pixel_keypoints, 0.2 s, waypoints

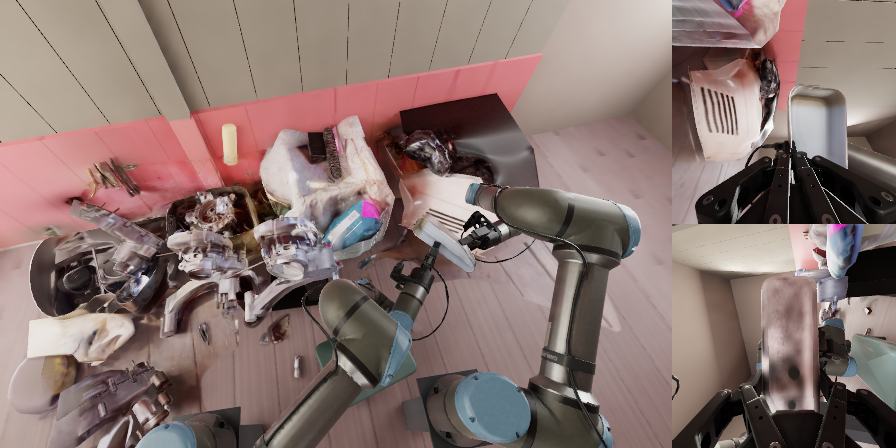R 384 84 1033, -89 27 -38, -15 60 78, 78. L 341 73 1084, 49 -76 43, -4 -51 -86, 3. Camera 1387, 0 -53 -85

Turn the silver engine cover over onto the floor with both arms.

R644523500623530512614545481 L586574491600530499599532491
